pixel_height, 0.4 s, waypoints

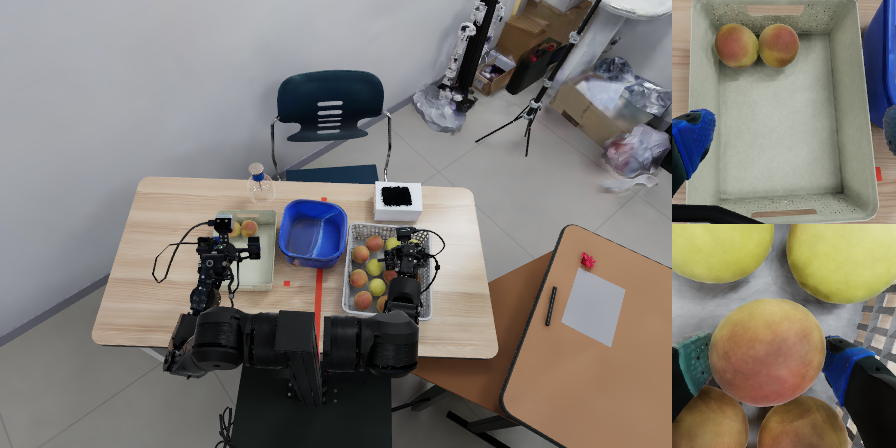R 239 1203 549, 7 95 32, 99 -9 5, 55. L -257 1036 535, 4 69 72, 100 -6 -1, 94. Camera 1231, 2 87 49, 100 -2 0

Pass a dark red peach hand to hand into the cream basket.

R403258055500500500490
